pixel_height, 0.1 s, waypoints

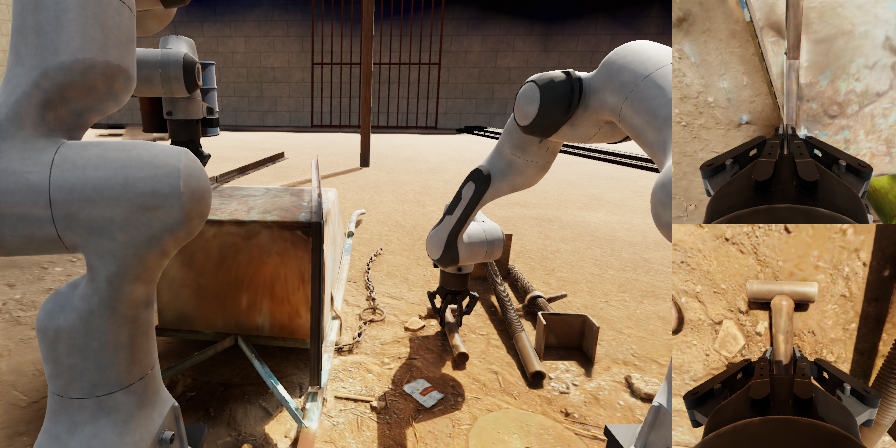R 307 605 1056, -1 100 -1, 100 0 -6, 30. L -363 237 1084, -1 100 -1, 93 1 -36, 4. Camera 640, 0 30 95, 100 0 0

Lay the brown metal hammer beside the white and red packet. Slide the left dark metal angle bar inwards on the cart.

R450313063501500499471 L190179412501499498497
